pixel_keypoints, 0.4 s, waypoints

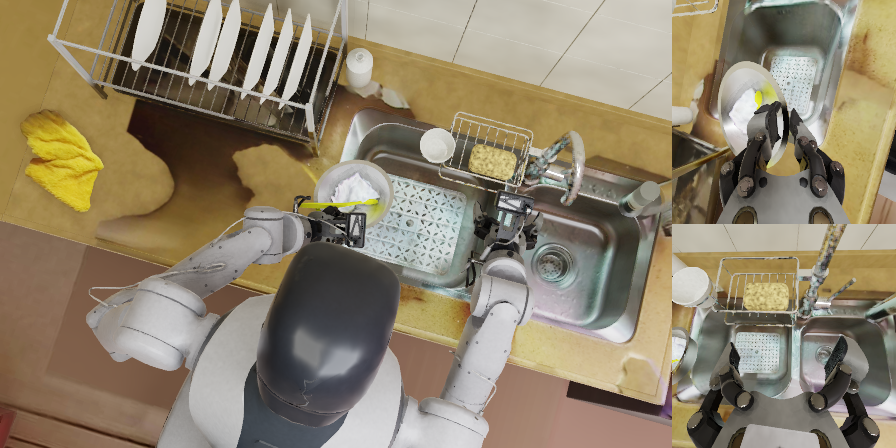R 343 -29 1674, 18 -69 70, 97 23 -2, 121. L 34 10 1754, 71 -6 70, -4 99 12, 11. Camera 1831, 0 -15 -99

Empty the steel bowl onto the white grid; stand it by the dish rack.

L477511501518514500517500501
